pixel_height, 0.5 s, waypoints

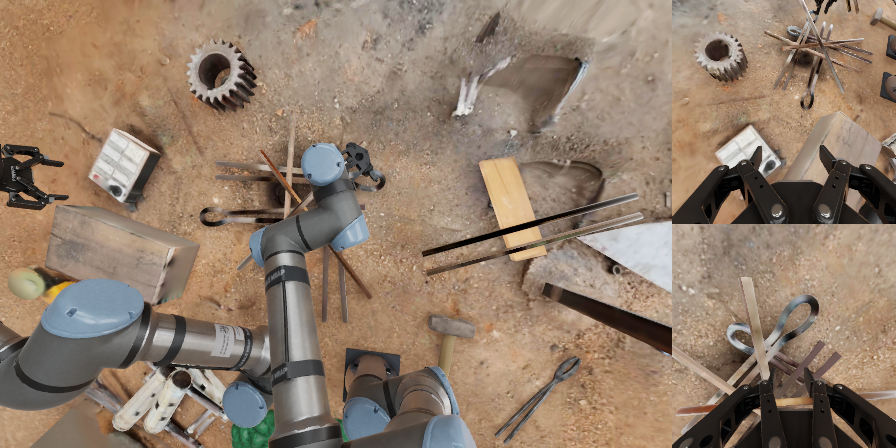R -134 839 95, -7 100 -4, 60 1 -80, 46. L -789 646 106, 35 94 -1, 30 -12 -95, 87. Camera 956, -16 99 0, 99 16 0

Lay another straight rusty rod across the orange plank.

R291210116497489501499 L066181311500500500501
